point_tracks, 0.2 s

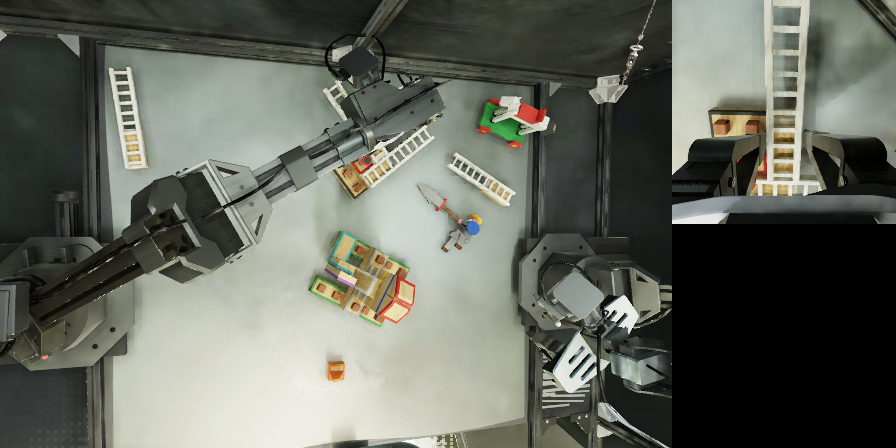R 329 164 620, -25 -2 97, -75 64 -17, 36. L 58 -155 697, -25 -3 97, 75 -63 18, 31. Camera 711, 24 3 -97
0: (610.7, 351.8, 0.503)
1: (552.1, 314.2, 0.625)
2: (529.4, 338.2, 0.615)
10: (394.3, 122.8, 0.581)
11: (378.4, 129.7, 0.702)
12: (357.4, 146.5, 0.693)

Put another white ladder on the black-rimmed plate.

0: (610.8, 351.6, 0.503)
1: (552.1, 314.2, 0.625)
2: (529.5, 337.9, 0.615)
10: (390.1, 124.3, 0.594)
11: (367.8, 136.4, 0.711)
12: (359.8, 142.8, 0.707)
